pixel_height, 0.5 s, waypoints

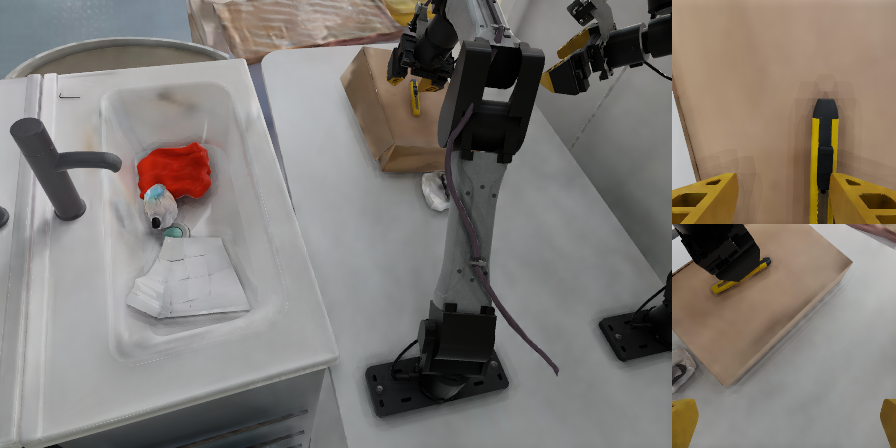R 422 456 702, -62 66 42, 57 2 82, 94. L 194 562 766, -18 93 31, 98 19 0, 47. Camera 670, 7 80 59, 100 -9 0

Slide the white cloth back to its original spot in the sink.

R556065214500500500501 L400074162503494501501
